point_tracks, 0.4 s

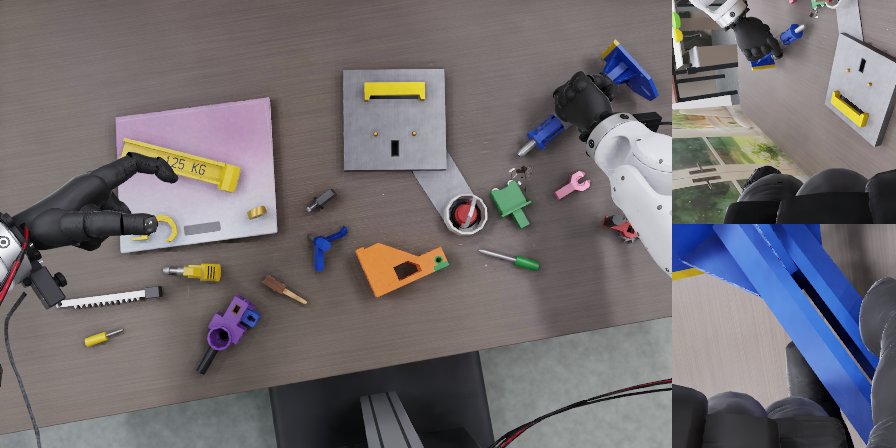R 417 -214 1141, 32 -12 94, 57 81 -9, 29, tips 8 -122 196, 13 -164 192, -3 -123 118, 10 -123 107, 24 -120 99. L -200 -9 784, 99 13 5, 4 -62 79, 73, tips -50 97 200, -41 186 201, -27 122 116, -12 121 111, 6 120 104. Camera 1167, 0 -8 -100
0: (593.1, 88.3, 1.028)
1: (582.4, 81.0, 1.143)
2: (600.6, 104.8, 1.139)
3: (0.008, -0.122, 0.196)
4: (0.013, -0.164, 0.192)
5: (-0.003, -0.123, 0.118)
6: (0.010, -0.123, 0.107)
7: (0.024, -0.120, 0.099)
10: (49.1, 202.1, 0.778)
11: (167.0, 191.8, 0.820)
12: (146.9, 242.6, 0.747)
13: (-0.050, 0.097, 0.200)
14: (-0.041, 0.186, 0.201)
15: (-0.027, 0.122, 0.116)
16: (-0.012, 0.121, 0.111)
17: (0.006, 0.120, 0.104)

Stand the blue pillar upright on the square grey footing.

0: (597.9, 79.7, 1.004)
1: (590.7, 79.1, 1.117)
2: (598.2, 89.1, 1.116)
3: (0.008, -0.123, 0.196)
4: (0.012, -0.165, 0.192)
10: (48.9, 202.2, 0.778)
11: (166.9, 191.5, 0.821)
12: (146.5, 243.0, 0.746)
13: (-0.049, 0.098, 0.200)
14: (-0.040, 0.185, 0.201)
